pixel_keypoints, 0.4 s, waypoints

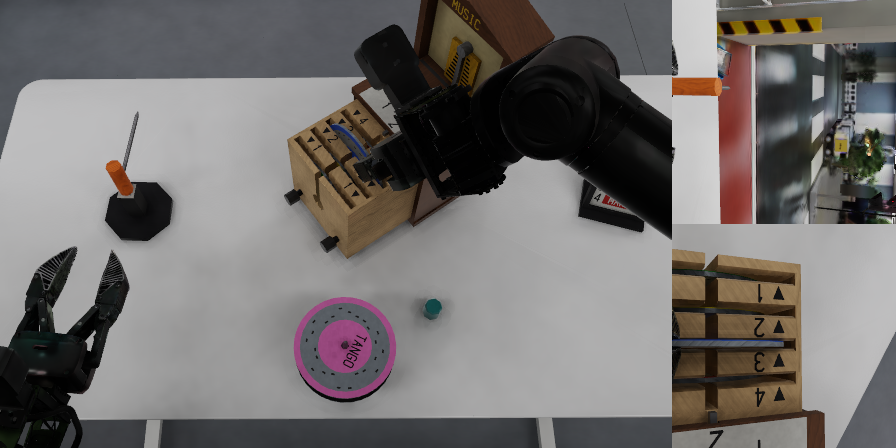R 46 -80 797, -29 -2 96, 82 -52 24, 4. L -299 38 749, 10 -82 56, 99 9 -4, 45. Camera 858, -1 -44 -90

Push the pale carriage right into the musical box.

R571397500513429493555392506 L225682500267547501252546499
